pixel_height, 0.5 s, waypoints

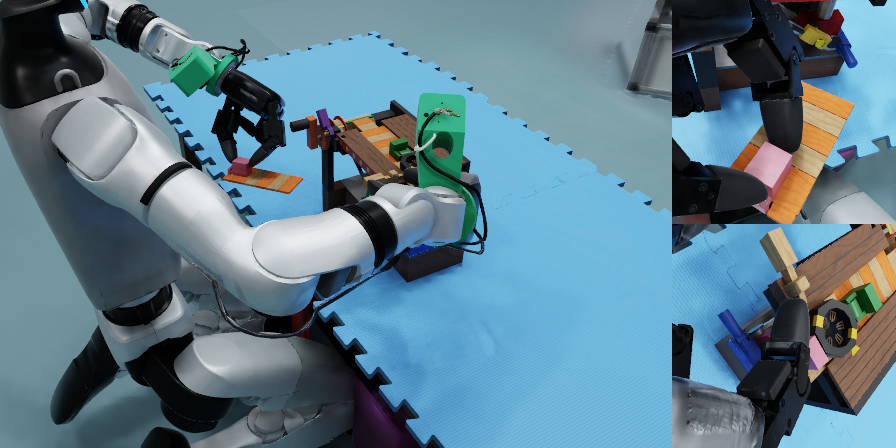R 70 453 663, -73 27 63, 68 21 70, 58, tips 2 50 128, -1 119 121, -42 46 51. L -130 499 775, -21 77 -60, -94 1 34, 21, tips -4 -75 127, -6 -103 123, -46 -48 60. Camera 655, 0 62 79, 100 0 0

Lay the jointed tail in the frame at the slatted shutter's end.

R369221150520499519506t500500500i500499500m500500500 L275163179504521488479t500500500i500500500
